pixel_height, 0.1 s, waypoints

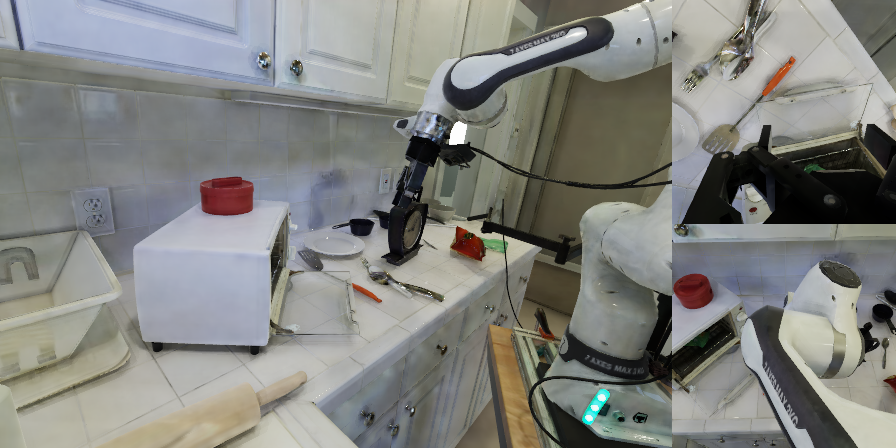R 162 186 747, -30 94 -18, -3 -20 -98, 88. Camera 424, 2 30 95, 100 -7 0

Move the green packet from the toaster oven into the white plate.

R373212223507487517500
